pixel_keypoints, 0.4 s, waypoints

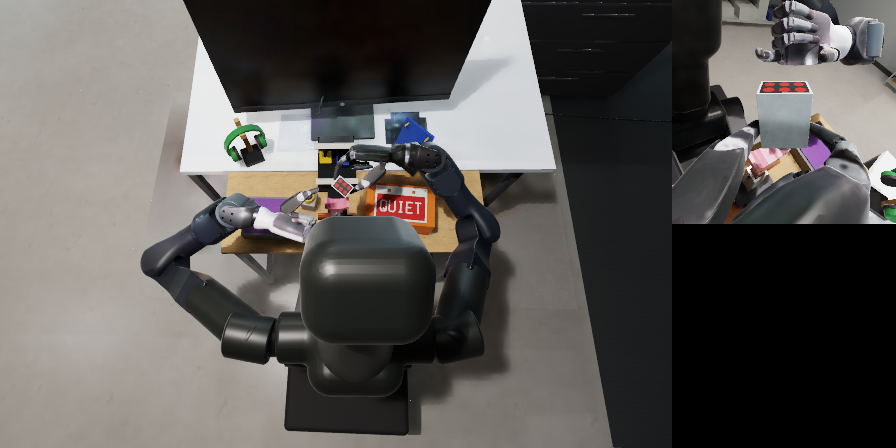R 20 -100 911, -65 73 22, -76 -64 -11, 43, tips 16 88 173, 17 146 187, 0 92 117, -19 97 119, -36 103 117. L -26 -49 857, 79 -59 -14, 61 78 14, 62, tips -5 82 166, -4 158 177, 10 97 113, 24 100 112, 41 104 109. Camera 1138, -1 -31 -95

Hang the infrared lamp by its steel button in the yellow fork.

R533375497511436529504430536t500500500 L454516516500485539475445551t500500500i500500500
